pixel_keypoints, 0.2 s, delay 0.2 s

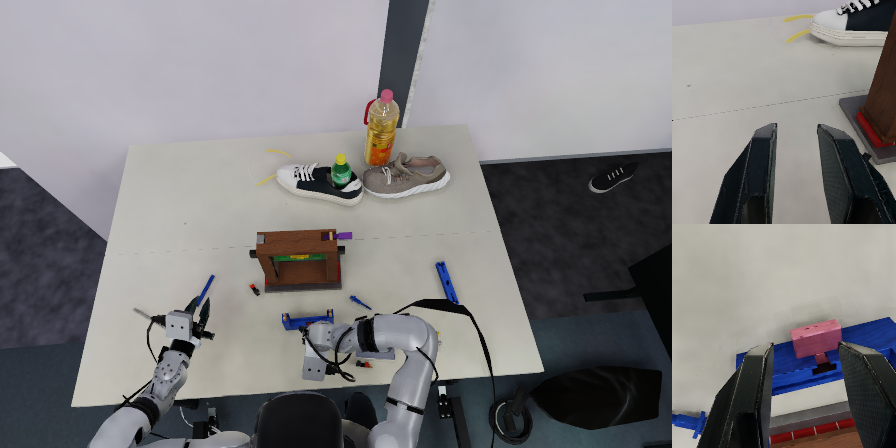R -51 279 953, -14 32 94, -99 -14 -9, 32. L -310 179 905, 15 -76 63, 99 16 -5, 21. Camera 1035, 1 -47 -88

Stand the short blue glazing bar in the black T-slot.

R500668481496690472474676470 L346690500374617500359613500
